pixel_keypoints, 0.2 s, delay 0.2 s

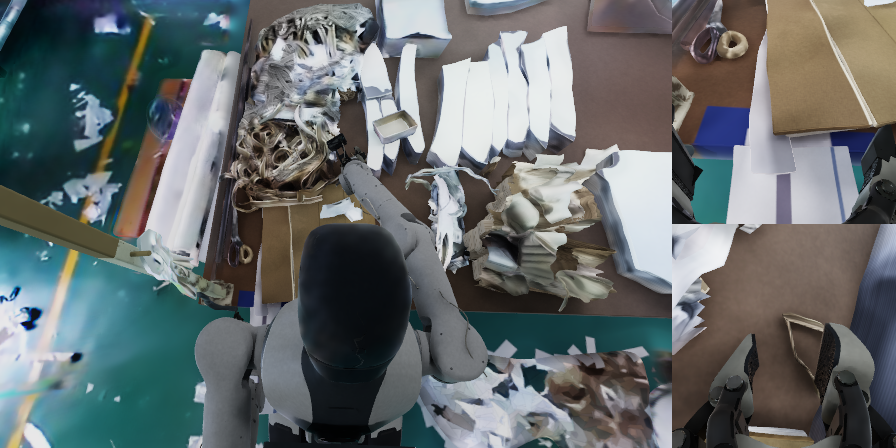R 64 -268 1298, -2 -50 87, 86 -45 -24, 45. L -247 280 1063, 3 -87 48, 100 2 -2, 121. Camera 1166, -1 -33 -94

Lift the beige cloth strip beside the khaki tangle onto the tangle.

R518415505510405504522394506 L418689500
